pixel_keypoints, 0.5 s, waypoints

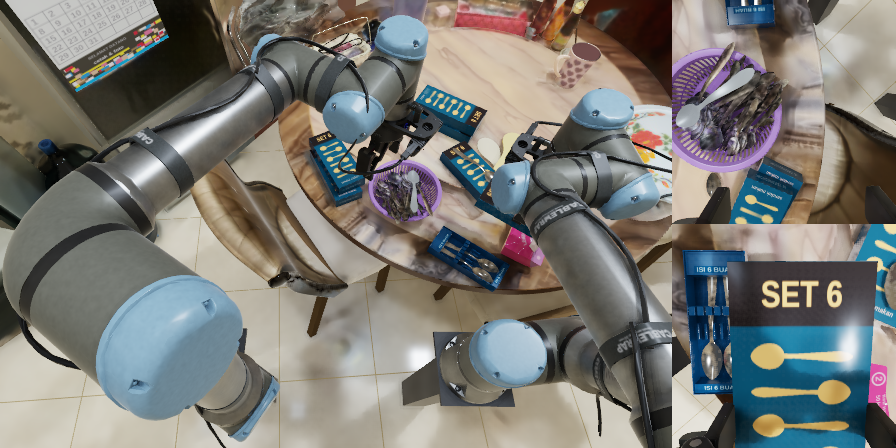R 425 -38 857, 4 43 90, 59 -74 32, 83. L 97 -128 820, 1 47 88, -63 69 -36, 88. Camera 933, -1 -47 -88

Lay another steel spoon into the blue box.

R655507580628557577648512569 L550354500531435502558390499
